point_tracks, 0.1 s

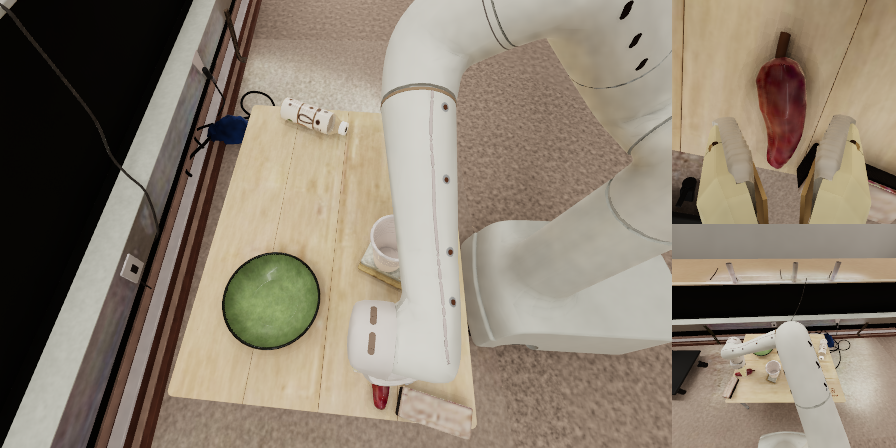R 83 257 584, 0 46 89, 99 -15 8, 74. Camera 703, 0 -46 -89
0: (389.8, 356.0, 0.477)
1: (355.5, 365.9, 0.580)
2: (404.4, 356.7, 0.587)

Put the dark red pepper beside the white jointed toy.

0: (390.7, 358.7, 0.481)
1: (356.1, 368.1, 0.584)
2: (405.2, 358.5, 0.591)
